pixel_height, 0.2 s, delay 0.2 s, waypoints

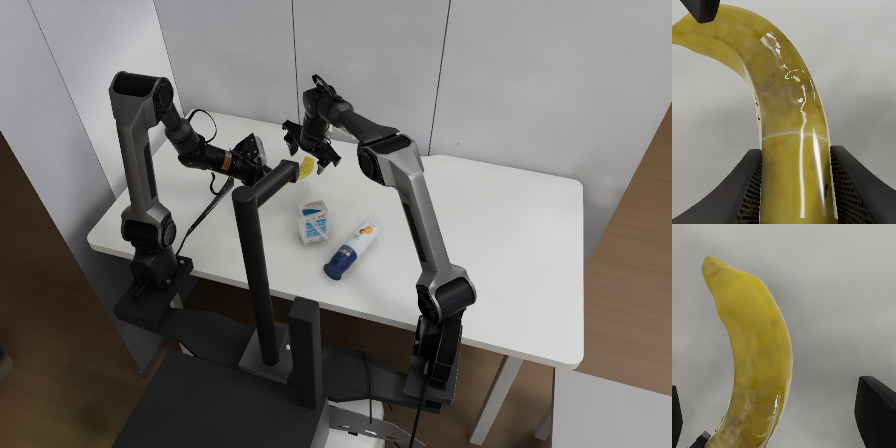R -69 894 1061, -16 96 24, 79 27 -55, 78. L -152 931 1028, 78 59 21, 29 -5 -96, 29. Camera 1030, 0 73 68, 100 0 0

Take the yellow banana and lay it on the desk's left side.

R309154157506501497502 L260180089502489500493
